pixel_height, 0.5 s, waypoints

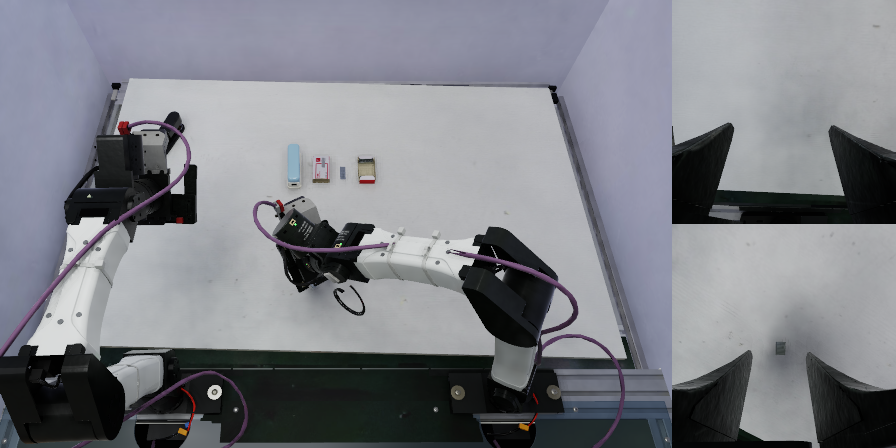R -40 890 401, -31 83 45, 86 4 51, 54. L -304 773 468, -1 77 64, 100 0 2, 94. Camera 948, 1 87 49, 100 -1 0

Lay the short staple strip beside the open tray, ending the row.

R312280018494501491501 L165209175500500500501
